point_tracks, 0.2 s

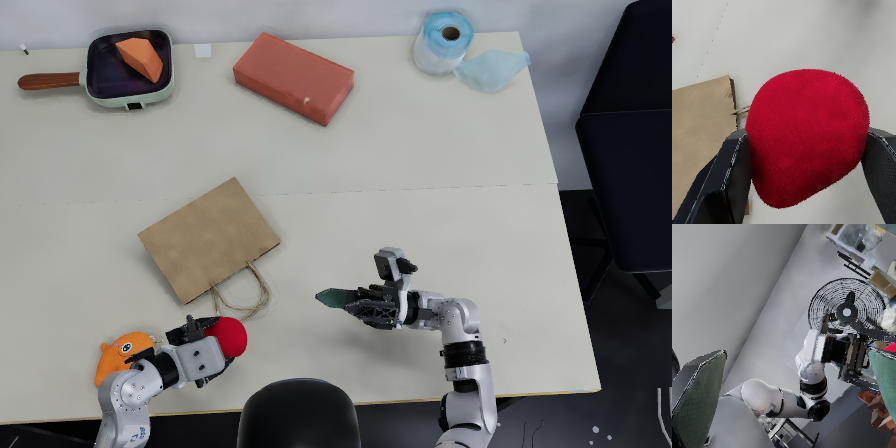R 1 112 808, -86 -15 -49, -49 -7 87, 80. L -174 177 878, 60 -25 76, 35 94 3, 56. Camera 983, -1 -44 -90
0: (404.0, 308.8, 0.867)
1: (354.8, 309.8, 0.764)
2: (320.1, 296.2, 0.851)
10: (158.0, 373.3, 0.786)
11: (232.0, 361.5, 0.878)
12: (214.5, 315.7, 0.877)

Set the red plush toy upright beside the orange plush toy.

0: (404.0, 308.8, 0.867)
1: (355.0, 309.9, 0.763)
2: (319.9, 296.1, 0.852)
10: (153.8, 370.5, 0.793)
11: (218.0, 354.0, 0.893)
12: (209.5, 333.4, 0.897)
